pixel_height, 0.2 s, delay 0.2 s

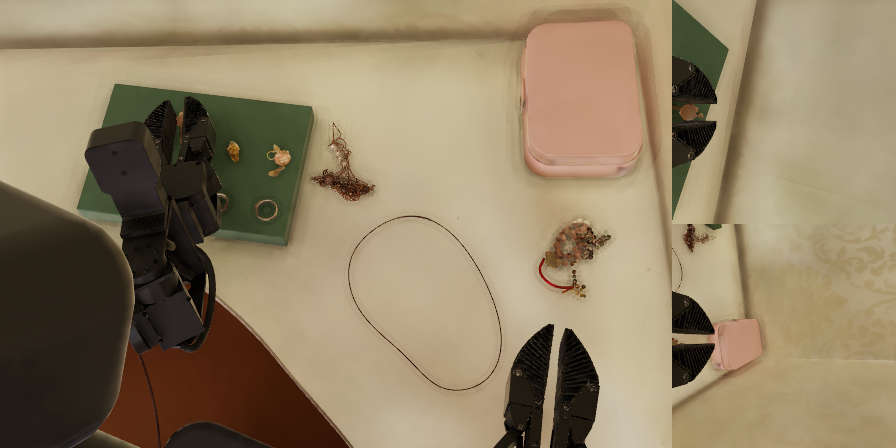R 104 670 163, 21 28 94, 97 2 -23, 8. L -232 797 444, -9 38 92, 99 -9 13, 15. Camera 870, -8 93 37, 100 9 0

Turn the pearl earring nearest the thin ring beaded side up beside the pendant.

R555348200500500500499 L170109090494504442485
